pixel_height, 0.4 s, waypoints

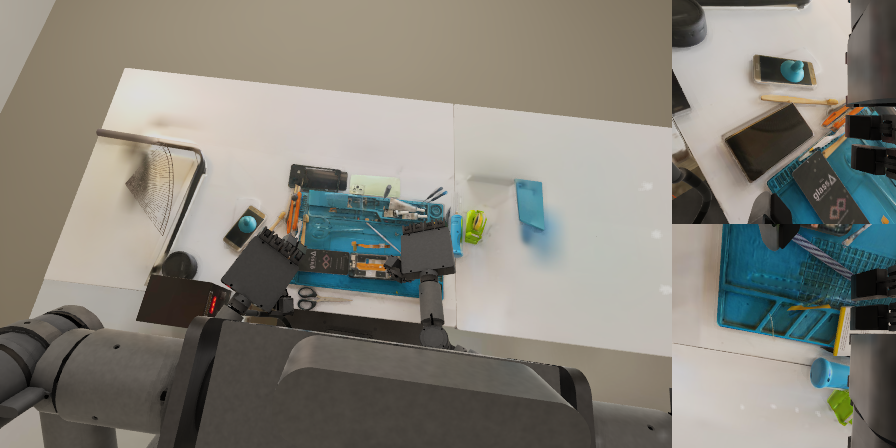R 235 981 183, 30 91 -28, -70 1 -71, 71, tips -106 -35 153, -139 -108 149, -121 -131 148, -52 -80 42, -35 -101 41. L -152 885 144, -25 96 10, -10 -13 99, 76, tips -107 43 150, -142 125 146, -117 143 148, -47 84 40, -29 104 40. Camera 1035, 0 96 30, 100 0 0

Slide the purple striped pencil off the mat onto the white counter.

R419250056501498493499t500500500i499499502m500500500r500500499l500500499 L278273151500501500499t500500500i500500500r500500499l500500499
